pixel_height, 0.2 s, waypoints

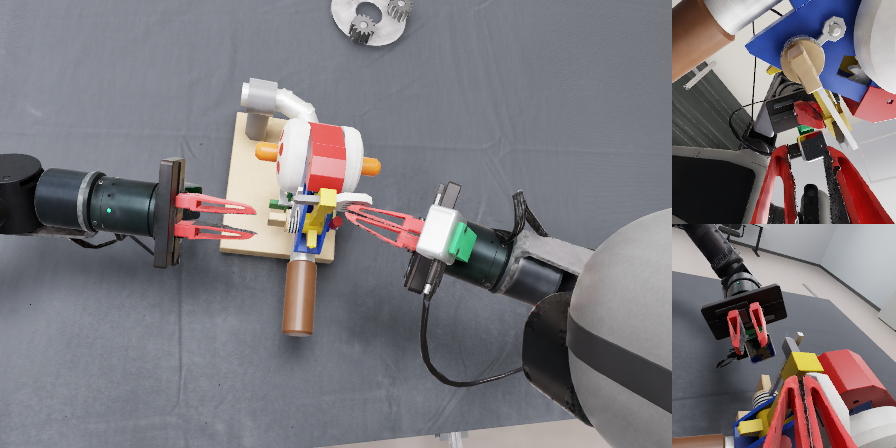R 134 453 175, -92 18 35, 28 -33 90, 0. L 22 502 176, 99 -13 -9, 1 -51 86, 17. Camera 700, 22 92 33, 97 -24 0

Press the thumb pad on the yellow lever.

R362212245501502499500 L242222197500500500501
